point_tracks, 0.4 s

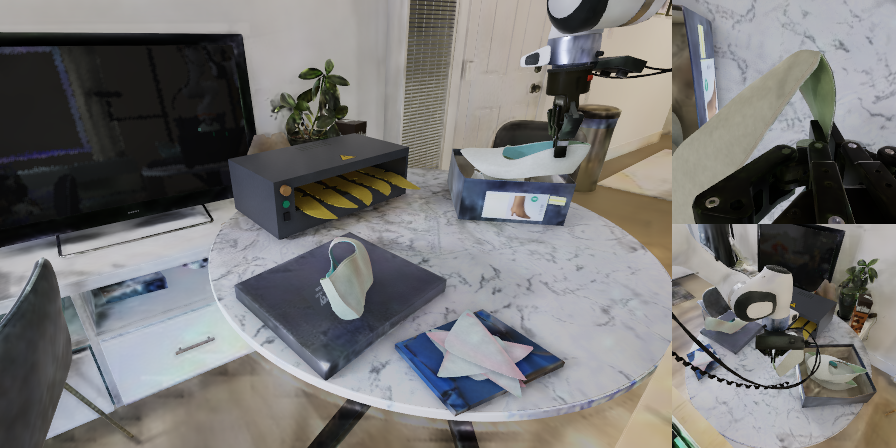R 471 -153 764, 10 92 37, -21 38 -90, 6. Camera 445, -2 -89 -45
0: (567.2, 91.0, 0.720)
1: (557.4, 150.0, 0.776)
2: (561.7, 152.5, 0.752)

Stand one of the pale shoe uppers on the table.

0: (601.0, 96.1, 0.659)
1: (583.3, 159.7, 0.717)
2: (592.0, 162.1, 0.698)
